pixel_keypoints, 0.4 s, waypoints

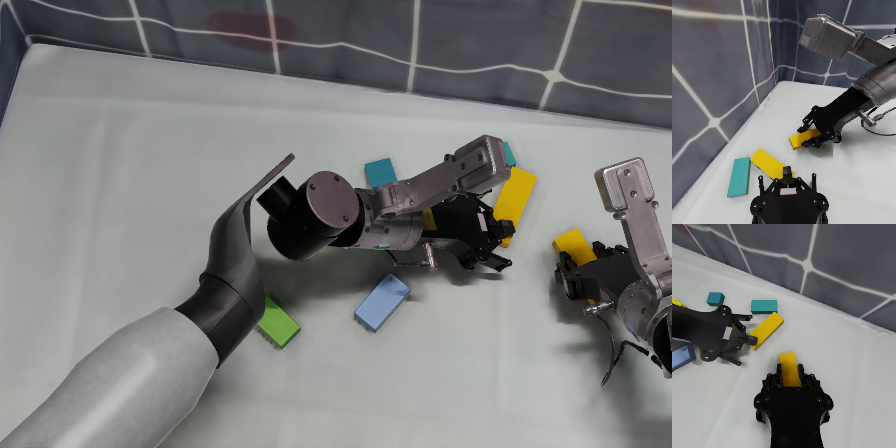R 268 37 1108, -18 -30 94, 96 -28 10, 31. L 182 6 1119, 81 5 58, 19 91 -36, 0. Camera 1068, 0 -37 -93

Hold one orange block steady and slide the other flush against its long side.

R760605505721539508759545502 L580503503665525504660500504
